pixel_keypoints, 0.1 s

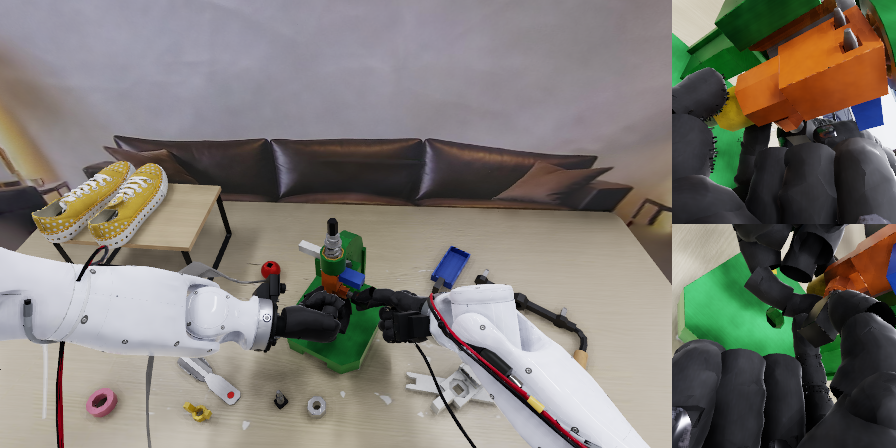R 45 136 655, -89 -34 31, -1 -66 -75, 14, tips -36 -136 193, -18 -151 190, -42 -128 96, -29 -131 86, -8 -124 83. L -4 135 688, 27 -28 92, 95 20 -22, 24, tips -14 136 199, -9 163 184, -28 134 93, -16 135 89, 2 128 78. Camera 686, -1 -73 -69

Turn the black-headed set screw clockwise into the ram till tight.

R589655500525624513525600487t499501501i499499501r500500500 L477658500503608504493604496t500500500i500500500r500500500
